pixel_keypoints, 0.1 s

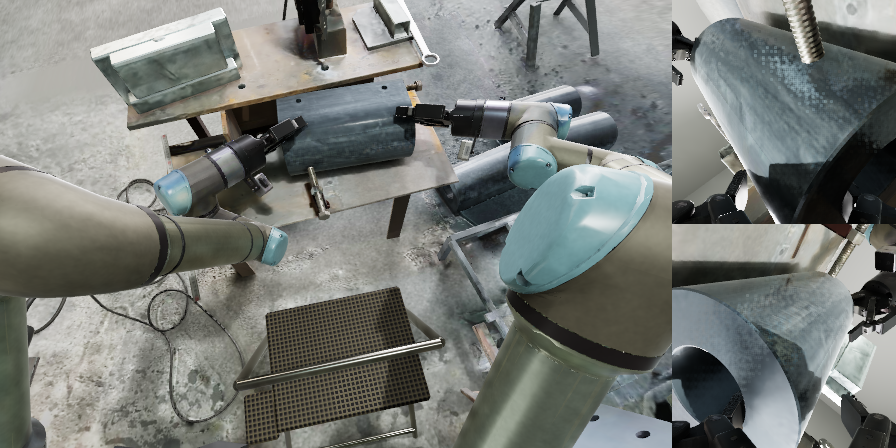R 148 -248 772, -92 -18 36, -38 13 -91, 77. L -95 -218 778, 66 -55 51, -52 16 84, 71. Camera 730, -5 -45 -89

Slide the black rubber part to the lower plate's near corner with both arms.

R620342498570342502560330494 L419392500453368496467346504
